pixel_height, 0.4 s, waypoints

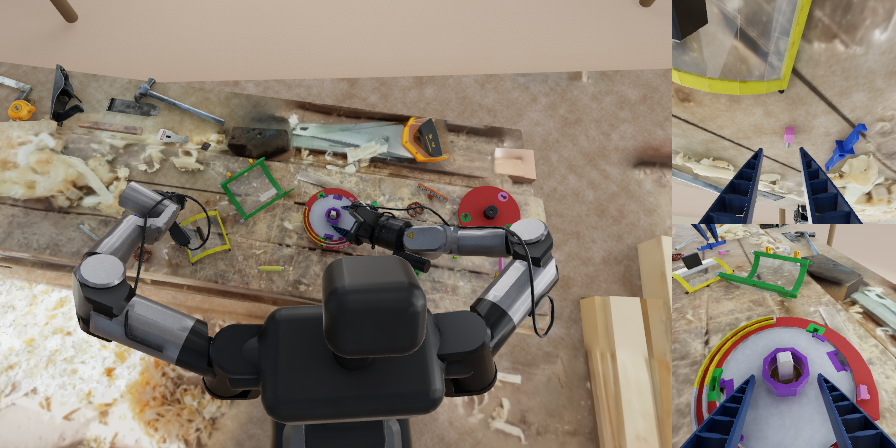R 20 1208 403, -76 51 41, 48 0 88, 59. L -484 1210 430, -21 93 29, -80 1 -60, 33. Camera 1271, 1 95 30, 100 -1 0

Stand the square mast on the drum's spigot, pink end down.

R377219099499468473485 L167209061500500500501
